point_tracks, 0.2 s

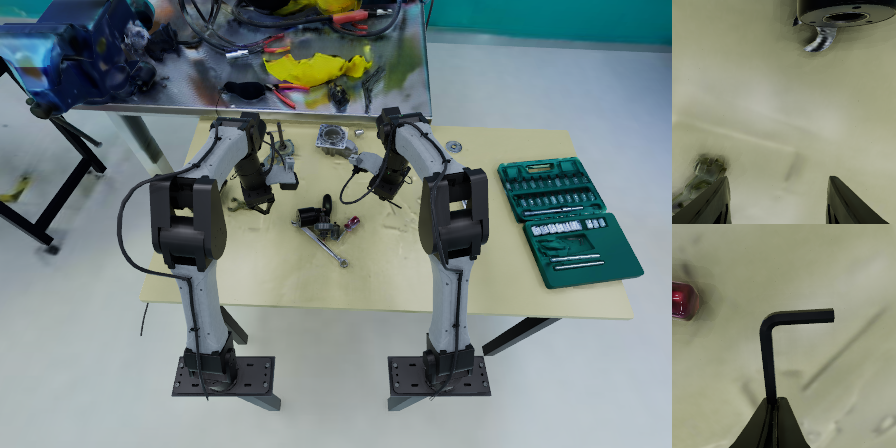R 121 -73 931, -10 49 87, 52 -72 46, 3. L -184 -55 916, 8 52 85, 29 80 -52, 49. Camera 845, -1 -51 -86
0: (393.8, 166.6, 0.827)
1: (380.8, 198.8, 0.926)
2: (385.0, 192.7, 0.936)
10: (250.5, 172.3, 0.814)
11: (266.2, 213.1, 0.899)
12: (261.1, 192.3, 0.934)

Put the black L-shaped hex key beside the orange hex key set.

0: (423.4, 166.1, 0.836)
1: (412.2, 199.2, 0.934)
2: (412.2, 193.0, 0.944)
10: (266.9, 175.2, 0.793)
11: (286.8, 210.6, 0.889)
12: (269.5, 192.1, 0.914)
